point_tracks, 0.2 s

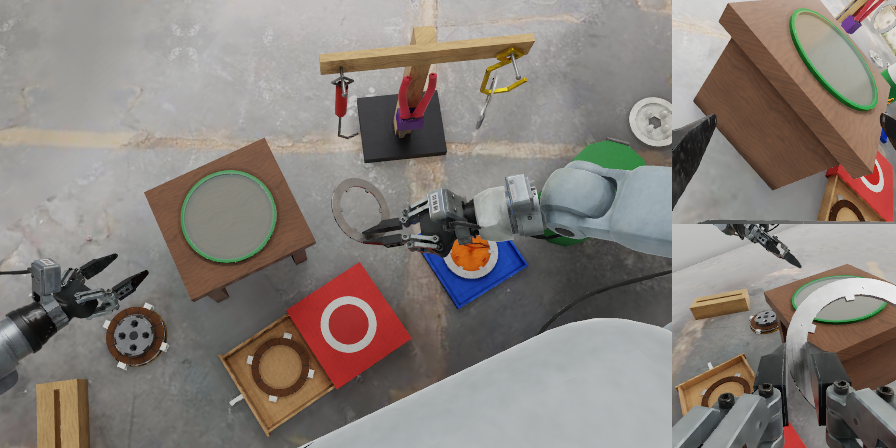R 50 19 960, -94 17 29, -7 -94 34, 14. L -322 61 1023, 68 -51 53, 69 22 -69, 101. Camera 1200, 0 -24 -97
0: (450.1, 222.9, 0.925)
1: (370.6, 247.6, 0.954)
2: (368.6, 226.2, 0.965)
10: (63.2, 306.8, 0.960)
11: (150.9, 273.3, 0.982)
12: (114.2, 253.4, 1.065)

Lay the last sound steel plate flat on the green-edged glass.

0: (450.1, 222.9, 0.925)
1: (370.2, 243.3, 0.956)
2: (369.1, 230.5, 0.963)
10: (66.1, 307.4, 0.958)
11: (152.2, 270.5, 0.975)
12: (116.9, 252.9, 1.061)
